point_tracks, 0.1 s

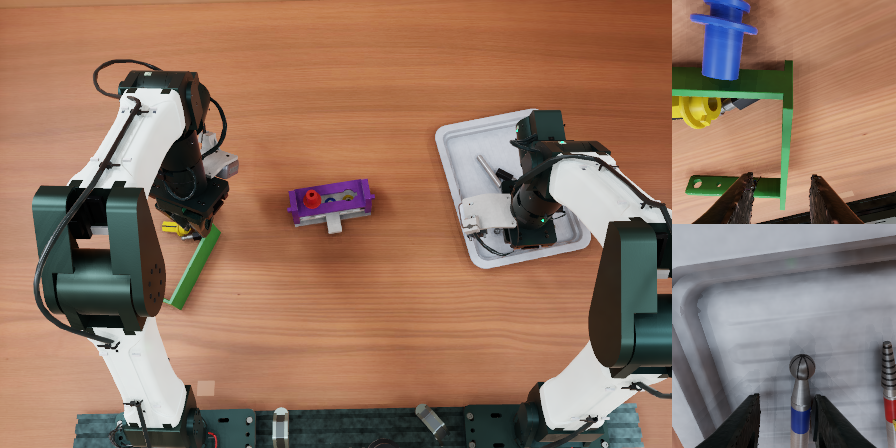R 284 12 914, 3 34 94, -7 -94 34, 23. L -211 4 864, -2 65 76, 91 33 -25, 25. Camera 892, -2 -33 -95
0: (535.5, 203.4, 0.801)
1: (515.5, 244.5, 0.907)
2: (510.8, 219.0, 0.922)
10: (182.6, 169.3, 0.773)
11: (209.6, 231.2, 0.859)
12: (184.6, 221.6, 0.870)

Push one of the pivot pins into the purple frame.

0: (540.0, 193.3, 0.783)
1: (518.9, 235.9, 0.888)
2: (514.2, 209.9, 0.903)
10: (182.7, 169.1, 0.773)
11: (209.9, 231.1, 0.859)
12: (184.6, 221.3, 0.870)
